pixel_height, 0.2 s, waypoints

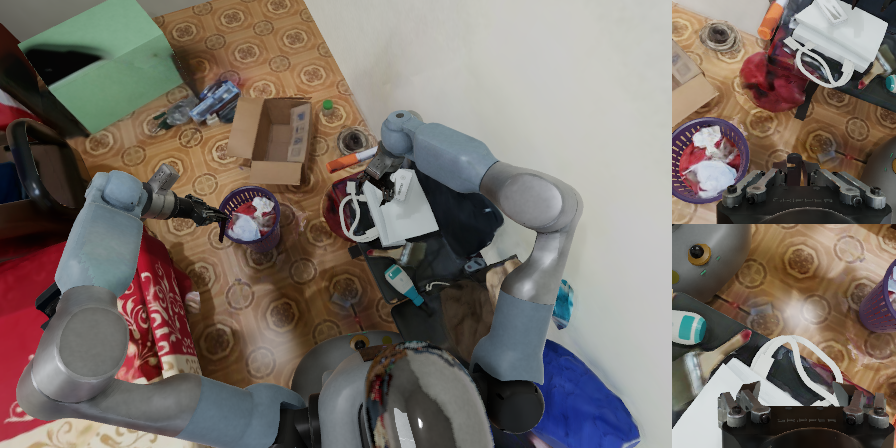R 107 994 451, -16 98 -12, -78 -5 63, 77. L -307 892 351, 43 88 19, 65 -15 -74, 17. Camera 1230, 0 94 34, 100 0 0

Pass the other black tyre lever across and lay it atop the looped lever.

R388190187524482483502 L201219302485495532494
